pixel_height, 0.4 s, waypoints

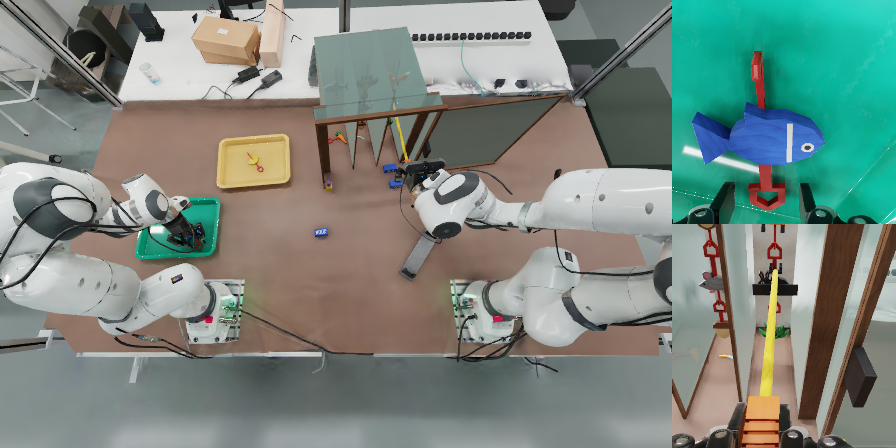R 245 802 489, -8 51 86, 99 -4 12, 22. L -596 1032 257, 18 90 -40, 91 0 41, 46. Camera 1051, -1 95 32, 100 2 0

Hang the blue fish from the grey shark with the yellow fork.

R408165249500500500478 L198245018500500500460
